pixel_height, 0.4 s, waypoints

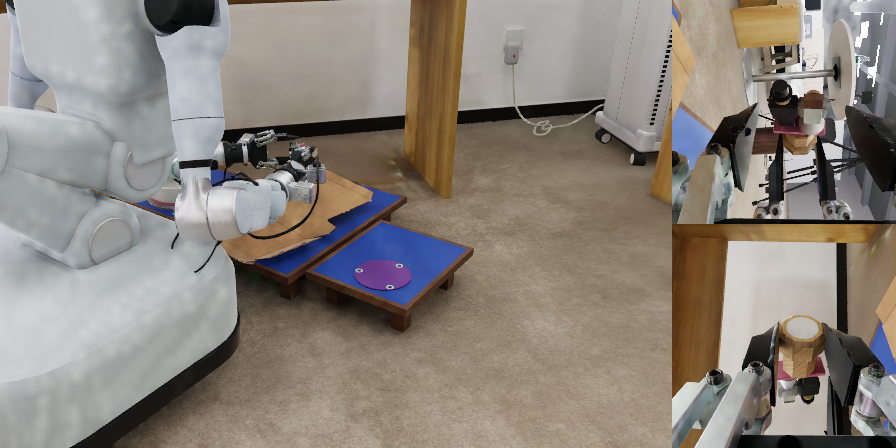R -57 653 1661, 34 -2 94, 1 100 1, 28. L -102 651 1693, 97 -2 22, 0 -100 -7, 58. Camera 959, 0 46 89, 100 0 0

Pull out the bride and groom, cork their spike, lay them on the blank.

R308164284469477494489 L248139310532516531501
